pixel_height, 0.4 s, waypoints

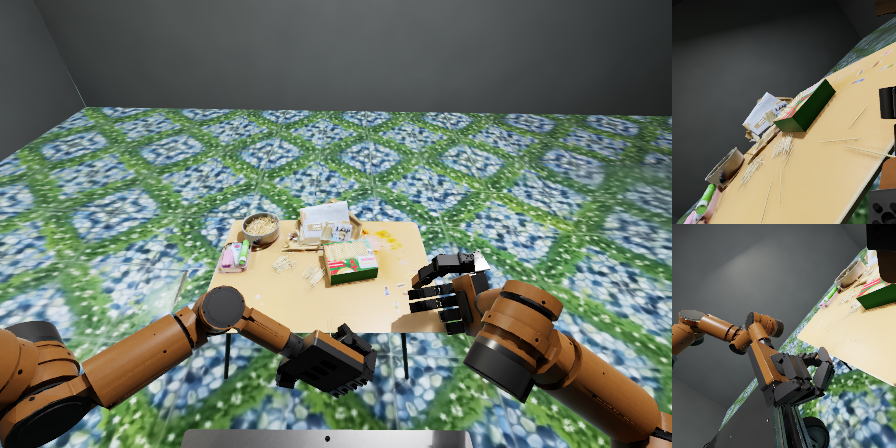R 190 605 465, -98 13 18, -12 -99 4, 25, tips -97 -80 143, -86 -102 147, -63 -118 143, -37 -90 43, -19 -109 35. L 18 707 402, 11 34 93, 99 0 -12, 9, tips -97 83 139, -79 90 137, -53 103 134, -37 90 43, -18 109 35. Base. Camera 701, 1 65 76, 100 -2 0

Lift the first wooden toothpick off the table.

R413291096500500500499t500500500i500500500m500500500r500500499l500500499 L338337000500500500499t501499501i500500500m500501500r500500500l500500500 B500500500
